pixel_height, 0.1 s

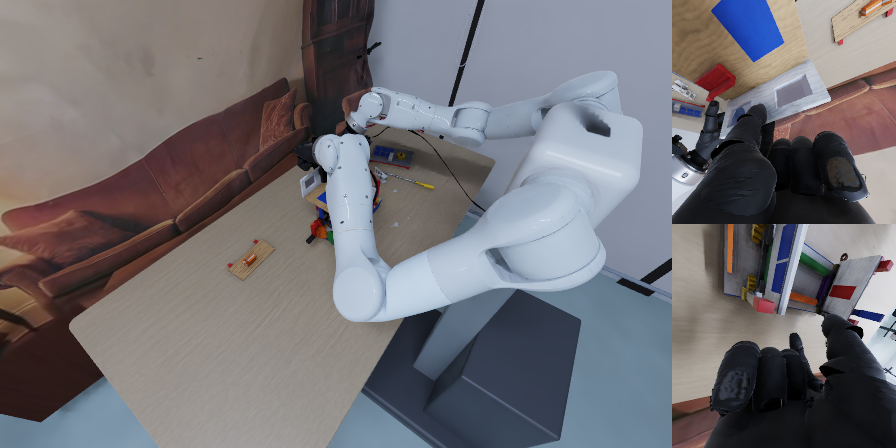R 26 686 864, -8 52 -85, 60 -66 -46, 43, tips 1 -124 193, 2 -174 196, -6 -136 119, 4 -135 105, 26 -135 103. L -46 577 739, 33 86 39, -77 1 64, 3, tips 26 145 184, 23 160 180, -2 143 106, 14 142 90, 40 133 86. Camera 843, 0 75 67, 100 0 0

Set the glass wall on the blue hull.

R343172157500500500502t500500500i500500500 L324167261500498500497t500500500l500500500
